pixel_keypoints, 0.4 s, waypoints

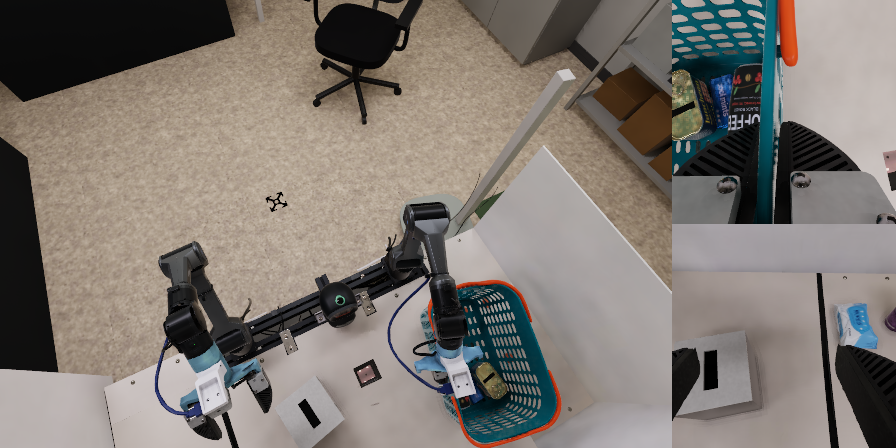R -198 407 760, 37 89 28, -89 42 -19, 93. L 289 396 938, 18 75 64, -97 23 1, 8. Camera 1352, 0 -42 -91

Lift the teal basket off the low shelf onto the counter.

R380724500 L572748449570789445578789442
